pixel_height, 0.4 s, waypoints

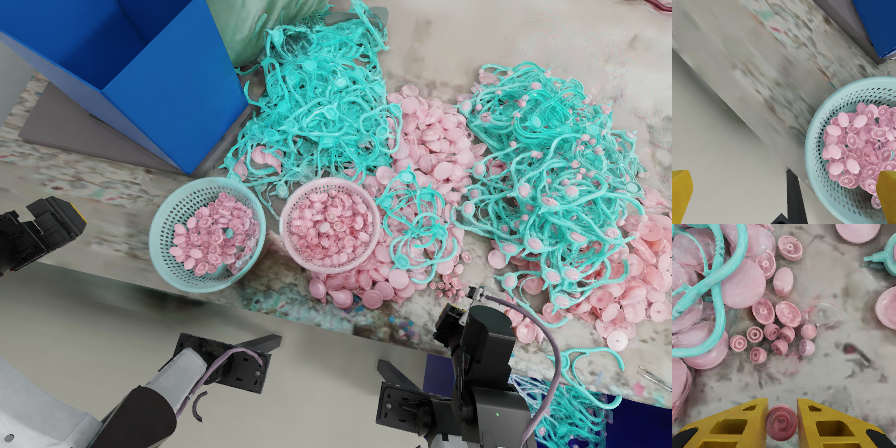R 246 660 7, 22 82 53, 91 3 -42, 13. L -434 442 107, -24 89 39, 84 -1 55, 94. Camera 752, 0 96 28, 100 0 0

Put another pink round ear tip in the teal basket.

R427300136499483502494 L035239310500500500500
